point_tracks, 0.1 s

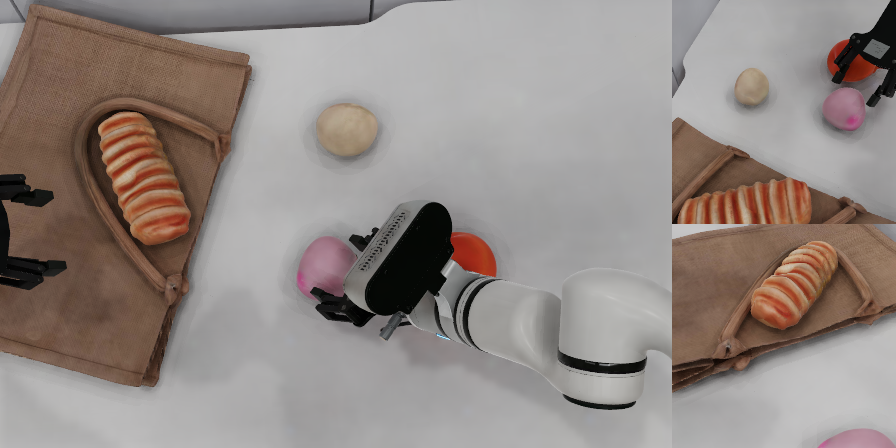R 9 46 898, -52 -12 84, 58 -78 25, 58. L -254 7 793, 62 8 78, 26 92 -30, 59. Camera 932, 0 -30 -95
0: (419.6, 293.5, 0.796)
1: (322.0, 303.3, 0.888)
2: (368.5, 239.4, 0.908)
10: (-99.4, 221.0, 0.699)
11: (46.6, 275.2, 0.781)
12: (31.5, 190.4, 0.804)

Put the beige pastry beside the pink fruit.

0: (425.1, 256.5, 0.781)
1: (326.2, 265.1, 0.874)
2: (377.6, 202.5, 0.892)
10: (-99.3, 220.9, 0.699)
11: (46.7, 275.5, 0.781)
12: (31.4, 190.1, 0.805)
